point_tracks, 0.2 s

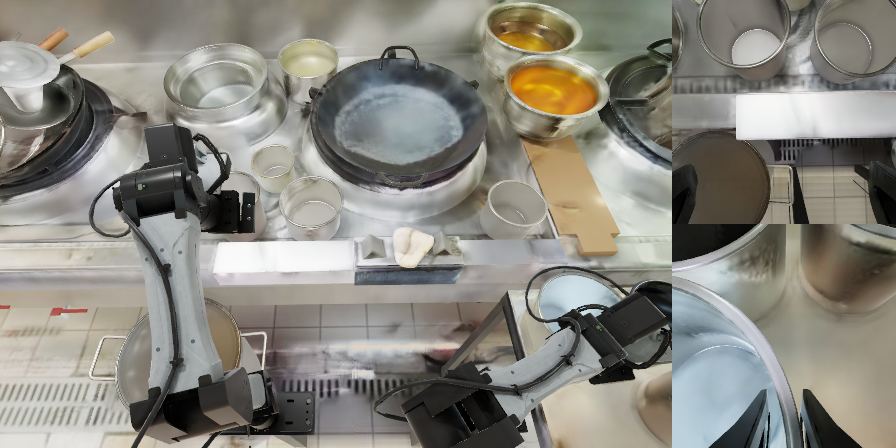R 506 249 706, 63 38 67, 5 85 -53, 20. L -203 -11 676, 2 10 100, 100 -2 -2, 98. Camera 859, -3 -56 -83
0: (596.2, 347.2, 0.625)
1: (602.8, 346.7, 0.716)
2: (612.0, 369.1, 0.695)
10: (196.2, 208.5, 0.557)
11: (255.3, 217.1, 0.675)
12: (189.5, 218.3, 0.677)

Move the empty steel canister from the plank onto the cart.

0: (595.3, 347.3, 0.627)
1: (599.1, 340.9, 0.724)
2: (614.1, 376.6, 0.690)
